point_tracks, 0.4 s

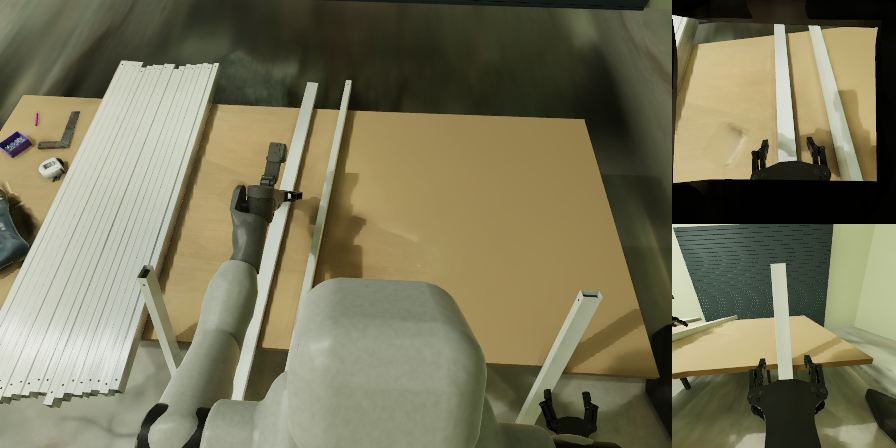R 478 356 979, 7 -89 44, 100 6 -4, 71. L -143 -85 1274, 9 -17 98, 99 11 -7, 71. Camera 1072, 0 -55 -84
0: (576.3, 460.6, 0.926)
1: (544.8, 394.4, 0.981)
2: (589.6, 397.5, 0.977)
10: (272.9, 197.9, 1.156)
11: (299.6, 194.4, 1.270)
12: (266.4, 190.7, 1.277)

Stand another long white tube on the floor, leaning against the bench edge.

0: (576.3, 460.6, 0.926)
1: (544.5, 394.4, 0.981)
2: (589.9, 397.5, 0.977)
10: (274.5, 204.4, 1.187)
11: (293.2, 199.9, 1.303)
12: (274.8, 197.8, 1.307)
